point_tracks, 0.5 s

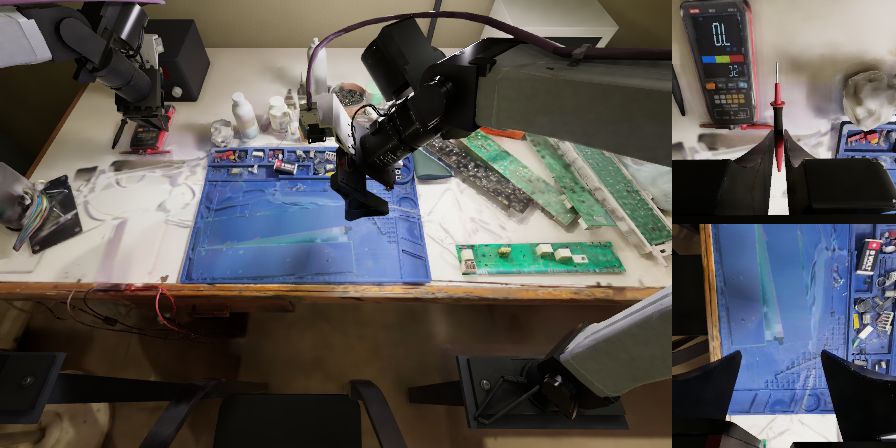R 21 -52 496, -65 37 66, 2 -86 50, 87. L -368 -211 644, -4 3 100, 100 0 4, 10. Camera 524, 0 -50 -87
0: (408.8, 152.9, 0.417)
1: (349.1, 219.9, 0.469)
2: (348.7, 166.6, 0.523)
10: (124.6, 99.0, 0.524)
11: (168.9, 123.9, 0.645)
12: (154.5, 123.7, 0.644)

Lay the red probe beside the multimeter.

0: (408.8, 152.9, 0.417)
1: (349.1, 220.0, 0.469)
2: (348.8, 166.5, 0.523)
10: (133.9, 93.9, 0.569)
11: (173.2, 117.5, 0.689)
12: (164.3, 117.5, 0.689)
